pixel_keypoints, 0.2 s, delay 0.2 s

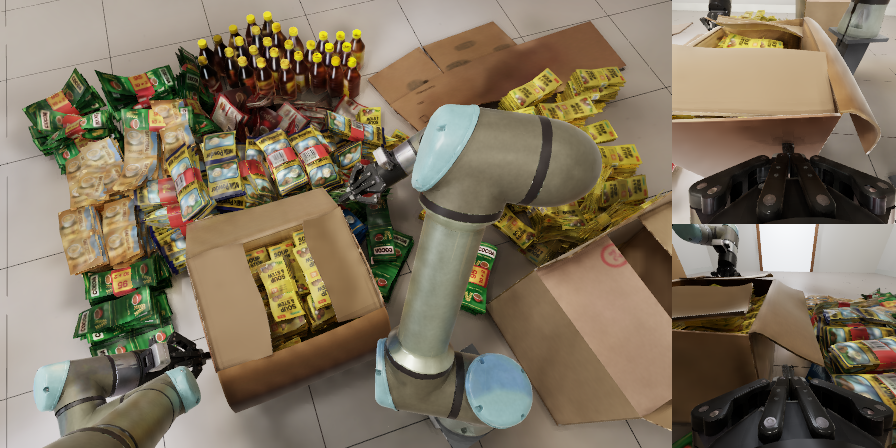R 22 -65 1140, -80 50 32, -37 -84 39, 0. L -279 291 973, 66 6 75, 37 84 -39, 1. Camera 1247, 0 -42 -91

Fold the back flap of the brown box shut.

R538435508501474509499468506 L322712500376701501373692499
